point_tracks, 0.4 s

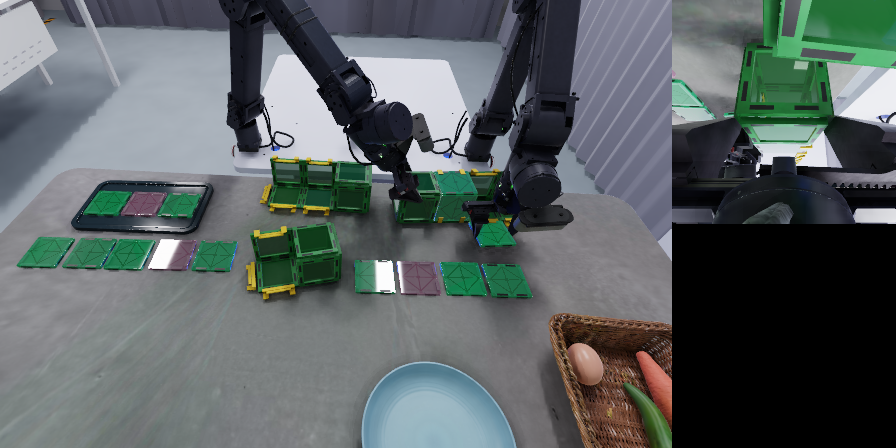R 163 -82 743, 65 51 56, -4 -72 70, 81. L 327 19 734, -2 73 68, 100 -3 6, 70. Camera 560, 1 -69 -73
0: (380.3, 149.2, 0.675)
1: (418.0, 201.3, 0.707)
2: (408.9, 170.6, 0.778)
10: (514.3, 186.5, 0.652)
11: (514.3, 232.3, 0.736)
12: (472.1, 233.6, 0.731)

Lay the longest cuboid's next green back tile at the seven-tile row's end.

0: (380.1, 148.7, 0.678)
1: (416.8, 194.3, 0.723)
2: (409.8, 172.9, 0.771)
10: (523.1, 187.1, 0.630)
11: (517.8, 235.2, 0.712)
12: (484.5, 237.2, 0.706)
